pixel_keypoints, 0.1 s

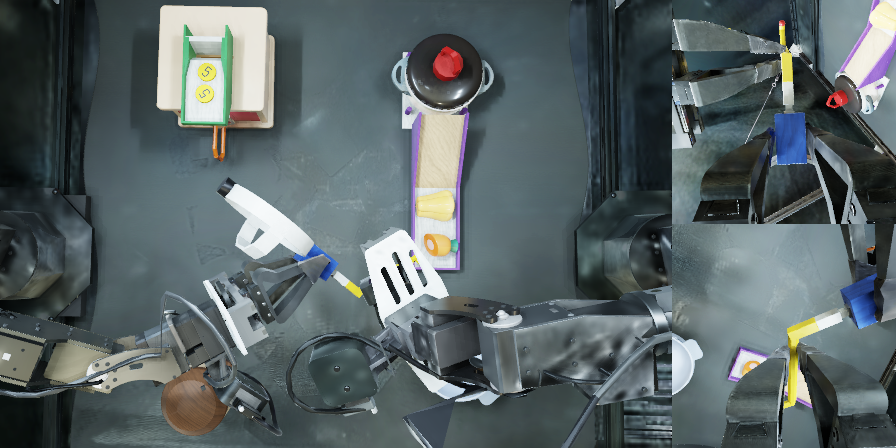R 40 69 580, -37 -8 92, -41 -88 -24, 4. L -23 39 564, 87 -39 31, -37 -9 93, 22. Camera 854, 1 -6 -100

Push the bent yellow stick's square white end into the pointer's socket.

R589625492534598493527574494 L370632500475554482481559518
